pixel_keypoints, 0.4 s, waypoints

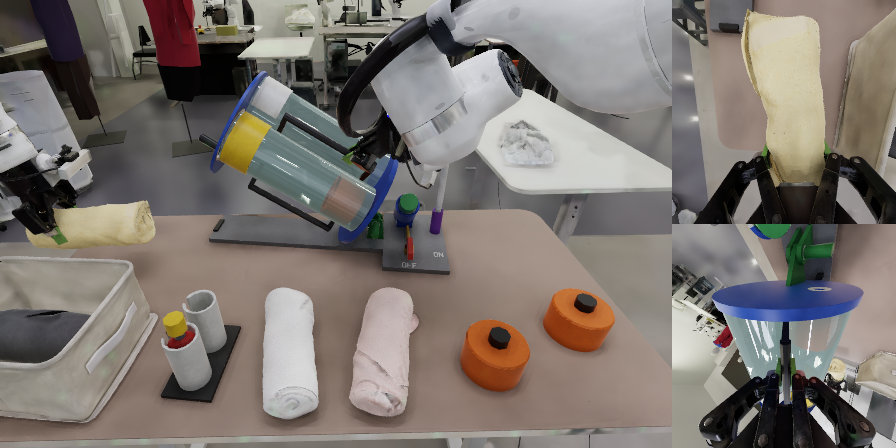R 32 -140 766, -58 18 80, -35 83 -44, 15. L -554 12 785, 26 77 58, 11 57 -81, 70. Camera 568, -2 -82 -57

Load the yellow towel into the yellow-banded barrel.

R556366500517393496514404504 L212324404241420459255396413
